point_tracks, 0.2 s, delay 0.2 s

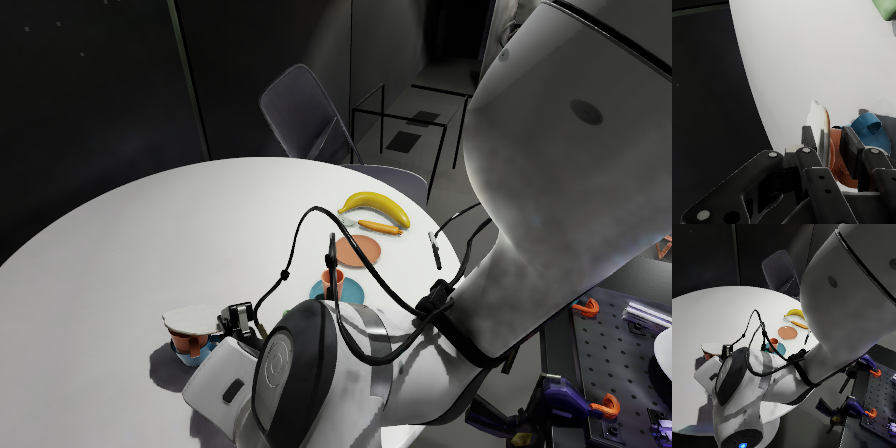R -151 146 546, -48 -17 86, 1 98 20, 26. Camera 533, 0 -80 -60
0: (253.2, 371.4, 0.443)
1: (226.8, 313.4, 0.542)
2: (228.9, 343.7, 0.551)

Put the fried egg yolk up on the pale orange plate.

0: (252.7, 370.2, 0.446)
1: (226.6, 312.7, 0.544)
2: (228.5, 343.1, 0.554)
